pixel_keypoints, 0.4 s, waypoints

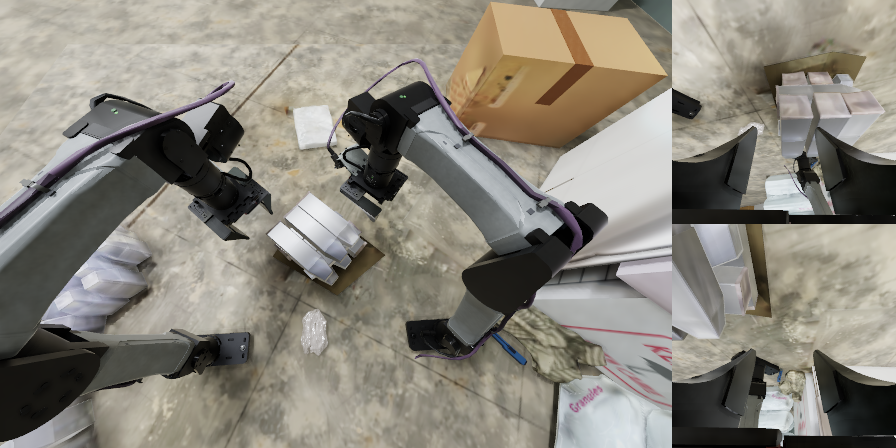R 110 -44 493, -3 36 93, 64 -71 29, 71. L -184 -5 448, -1 29 96, 63 -74 23, 71. Camera 613, 3 -37 -93

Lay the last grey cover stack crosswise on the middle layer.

R558433500532495498555455503 L384469530427483523394527508
